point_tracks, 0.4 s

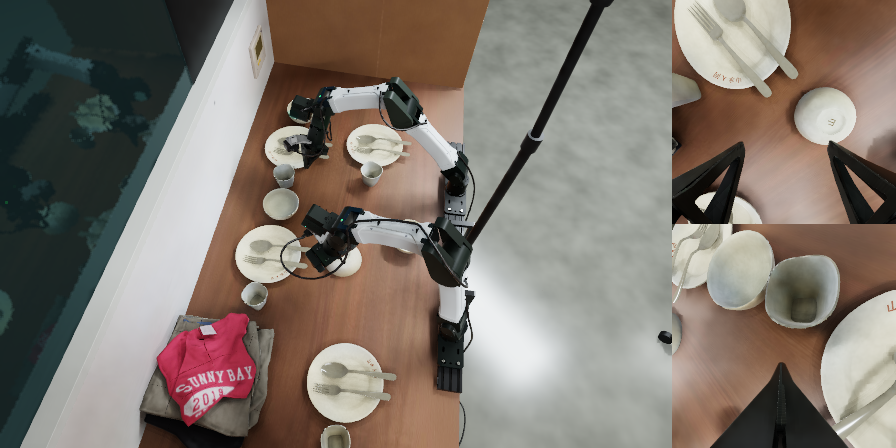R -97 -199 1510, -29 83 47, -45 -56 70, 0. L -27 94 1270, -22 38 90, 75 -52 41, 88. Camera 1252, 0 -53 -85
0: (317.2, 132.2, 1.454)
1: (308.6, 166.5, 1.503)
2: (306.2, 163.8, 1.517)
10: (336.0, 242.6, 1.163)
11: (340.7, 246.7, 1.292)
12: (311.8, 267.6, 1.248)

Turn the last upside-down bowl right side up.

0: (323.1, 161.5, 1.390)
1: (323.9, 200.1, 1.408)
2: (322.1, 199.0, 1.426)
10: (353.6, 261.9, 1.189)
11: (367.8, 267.3, 1.310)
12: (331.7, 274.0, 1.298)
